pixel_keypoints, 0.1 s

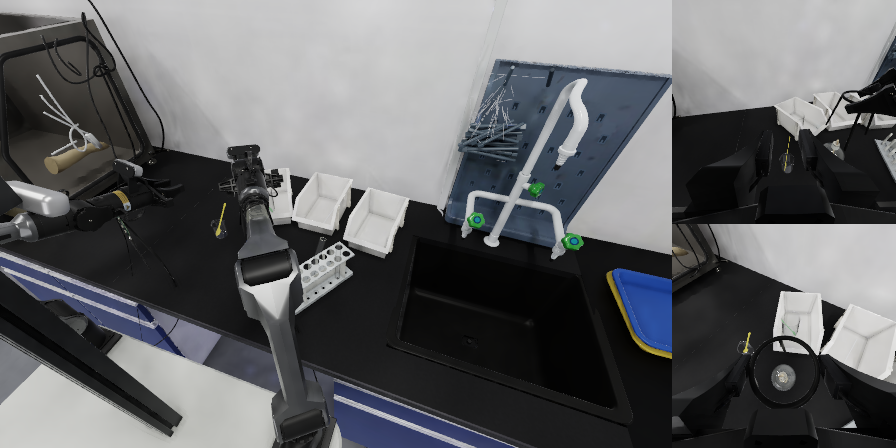R -234 -106 848, -22 2 97, 96 -20 22, 78. L -447 -104 818, 47 -39 79, 87 34 -35, 29. Camera 746, 0 -73 -68

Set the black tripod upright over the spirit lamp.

R416446522406453524427449514 L299466518350452517336443521
